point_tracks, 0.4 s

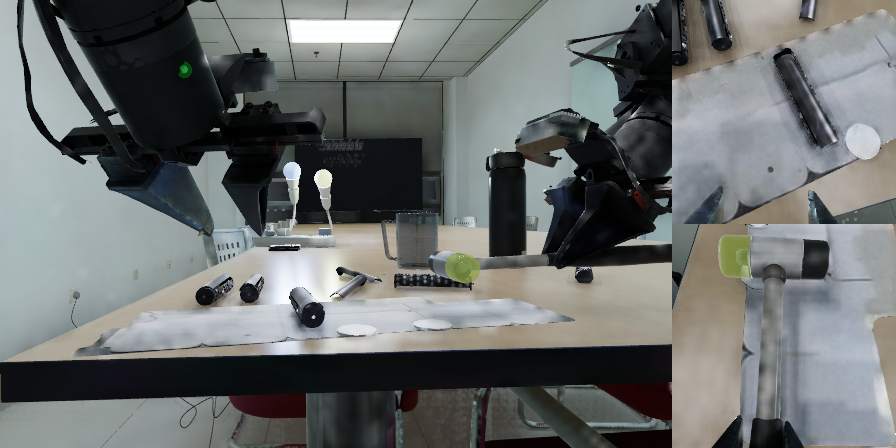R 212 27 409, -67 74 -10, -14 0 99, 17. L -79 -1 321, 17 69 70, 97 -1 -23, 38. Camera 97, -1 -100 -2
0: (636.1, 161.0, 0.421)
1: (573.1, 253.8, 0.391)
2: (547.5, 251.3, 0.428)
10: (154.5, 71.3, 0.238)
11: (265.7, 222.9, 0.315)
12: (194.4, 223.4, 0.328)

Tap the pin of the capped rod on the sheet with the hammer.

0: (598.8, 143.6, 0.389)
1: (524.6, 245.9, 0.368)
2: (511.4, 244.5, 0.387)
10: (154.5, 71.4, 0.238)
11: (266.2, 222.9, 0.315)
12: (193.9, 223.5, 0.328)
